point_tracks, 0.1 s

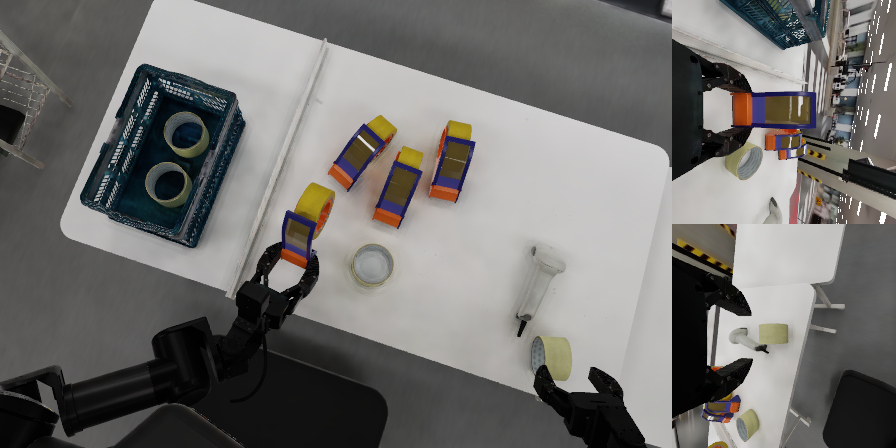R 419 267 1125, 2 -32 95, -100 -6 0, 80. L -73 59 1225, 43 -70 57, 89 41 -17, 60. Camera 1293, 1 -19 -98
0: (591.2, 411.0, 1.012)
1: (594.0, 372.6, 1.125)
2: (539.3, 369.1, 1.125)
10: (269.0, 300.6, 1.157)
11: (317.0, 262.4, 1.218)
12: (281.3, 245.4, 1.232)

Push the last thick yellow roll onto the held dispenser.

0: (592.1, 410.2, 1.010)
1: (595.1, 371.7, 1.124)
2: (540.2, 368.2, 1.124)
10: (276.6, 300.5, 1.185)
11: (309.2, 258.5, 1.259)
12: (291.7, 250.9, 1.261)
